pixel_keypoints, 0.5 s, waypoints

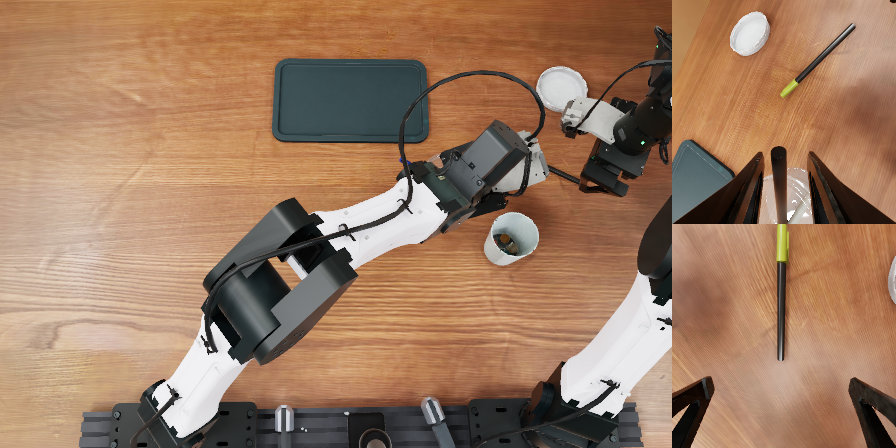R 401 -96 882, -9 28 96, 47 -84 29, 93. L 230 -84 873, 46 -26 85, 36 93 9, 34. Camera 881, 0 -32 -95

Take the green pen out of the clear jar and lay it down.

R806355500747454499772361500 L629440500656443501643389500
